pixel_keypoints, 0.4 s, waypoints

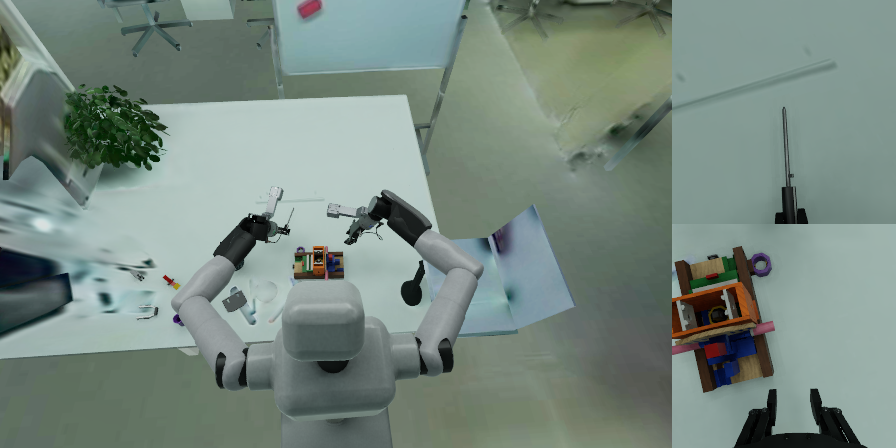R 47 49 1408, -37 40 84, 22 -84 50, 33. L -208 29 1487, 21 9 97, 96 17 -22, 15. Camera 1345, 0 -52 -86

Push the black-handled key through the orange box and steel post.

R526500500511530498514509502 L420560438447561426444559430
